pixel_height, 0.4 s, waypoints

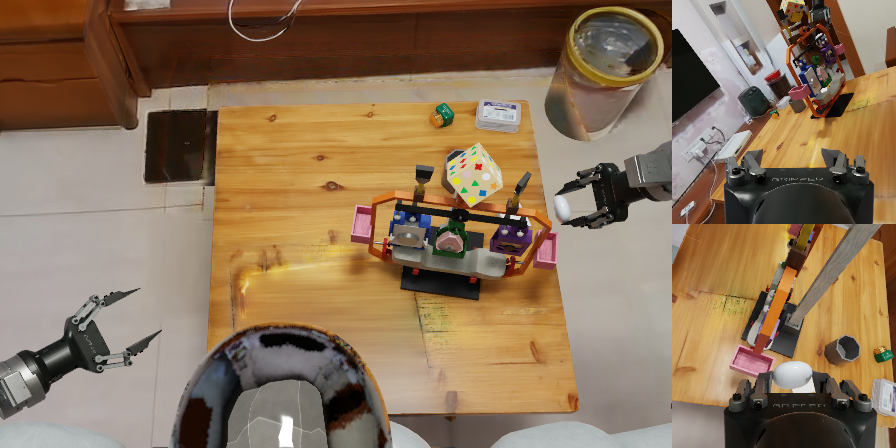R 374 1073 549, -45 88 18, -14 -27 95, 47. L -292 1073 372, 74 31 60, 43 48 -77, 72. Camera 1318, 0 90 44, 100 0 0

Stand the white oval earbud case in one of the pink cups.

R564222250486515512456 L147311244500500500501
